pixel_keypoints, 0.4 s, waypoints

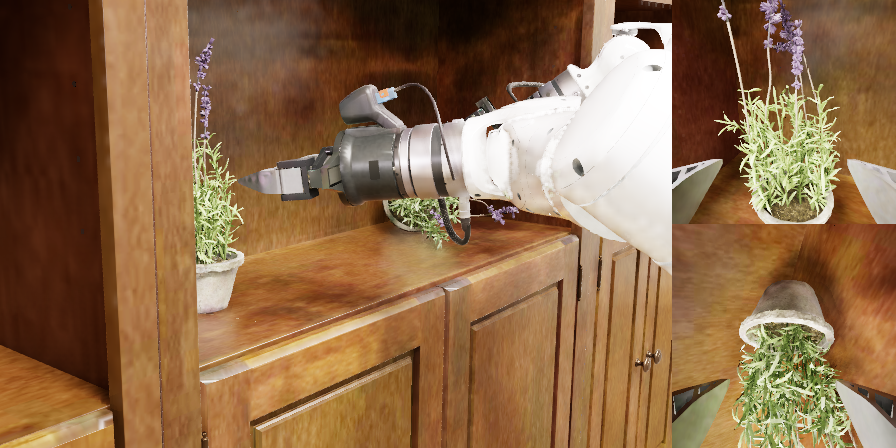R 200 -87 1356, -78 53 34, 57 82 2, 74. L -73 -50 911, -94 6 35, 33 -19 92, 85. Camera 284, 0 -98 -19

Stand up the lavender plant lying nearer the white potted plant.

R649397513576430517601487513 L538419500453422502411444498
